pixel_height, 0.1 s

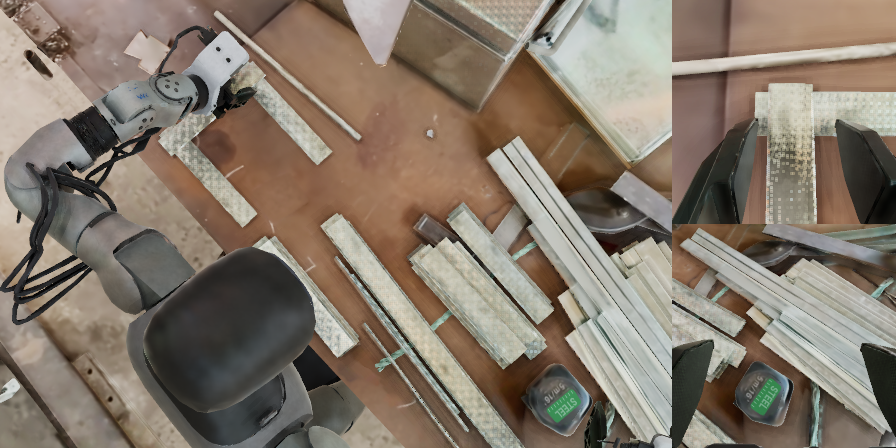R 336 869 -81, 24 60 76, 94 4 -33, 82. L -140 1060 393, 50 75 44, 65 1 -76, 44. Camera 1090, 0 99 17, 100 0 0

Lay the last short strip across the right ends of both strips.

R636424221500500500501 L266096057500520499499
